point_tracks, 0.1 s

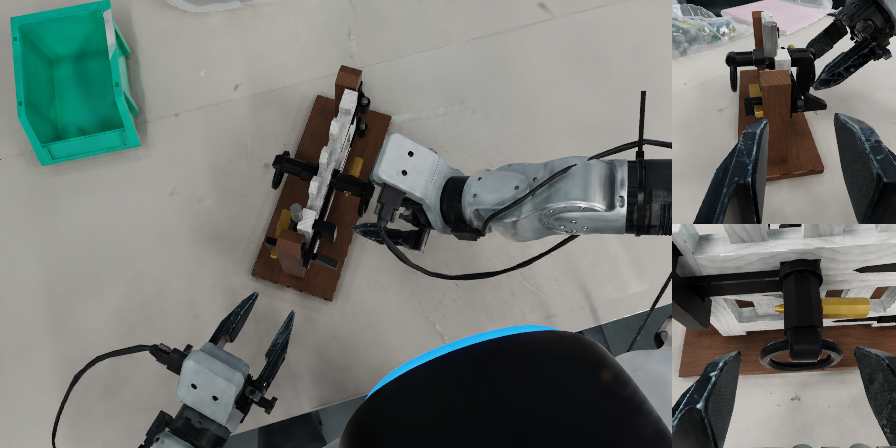R 36 -27 627, -73 -5 69, 34 -89 30, 66. L -63 84 544, 46 -79 41, 89 44 -13, 34. Camera 675, 0 -28 -96
0: (465.9, 201.9, 0.545)
1: (356.3, 234.7, 0.615)
2: (381.4, 165.7, 0.640)
10: (199.2, 431.3, 0.495)
11: (294.2, 325.6, 0.540)
12: (245.0, 299.4, 0.547)

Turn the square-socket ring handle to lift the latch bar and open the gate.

0: (470.7, 187.9, 0.528)
1: (357.0, 223.5, 0.597)
2: (383.0, 153.1, 0.623)
10: (199.2, 431.3, 0.495)
11: (294.6, 325.8, 0.540)
12: (244.5, 299.2, 0.547)
